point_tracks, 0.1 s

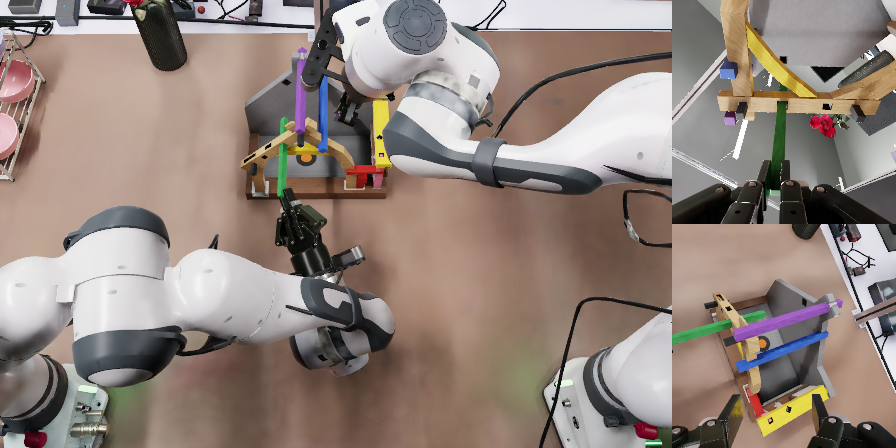R 21 -223 951, -19 -1 98, 35 -94 6, 61. L -96 -53 1077, -36 -92 12, -68 35 64, 11. Camera 1147, 1 -45 -89
0: (365.5, 77.6, 0.833)
1: (340.3, 116.6, 0.948)
2: (356.5, 73.4, 0.953)
10: (308.8, 254.0, 1.062)
11: (281.9, 199.8, 1.087)
12: (292.0, 193.7, 1.066)

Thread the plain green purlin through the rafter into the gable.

0: (365.6, 77.7, 0.833)
1: (340.4, 116.6, 0.949)
2: (356.4, 73.6, 0.953)
10: (306.8, 253.6, 1.061)
11: (282.7, 198.0, 1.083)
12: (289.2, 194.1, 1.070)
